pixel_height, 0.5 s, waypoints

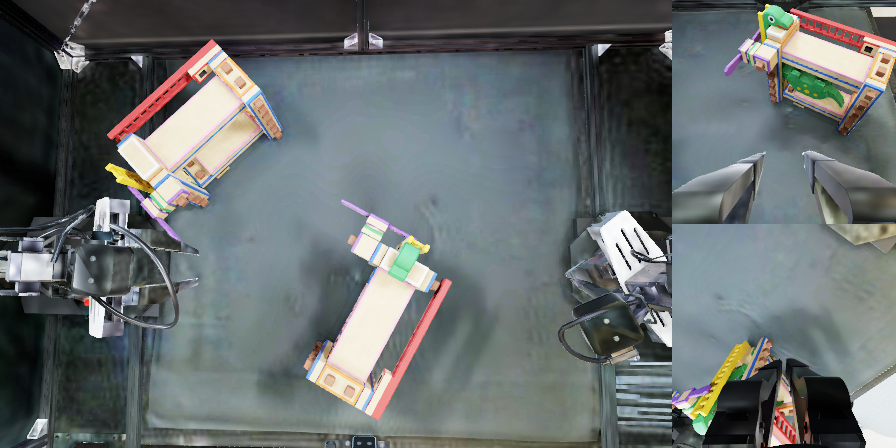R 276 604 -7, -32 95 -1, 50 16 -85, 2. L -216 560 5, 73 68 -1, -1 0 -100, 27. Camera 862, -6 99 10, 100 6 0

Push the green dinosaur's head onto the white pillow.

R575276257501500498499 L188267303500500499501
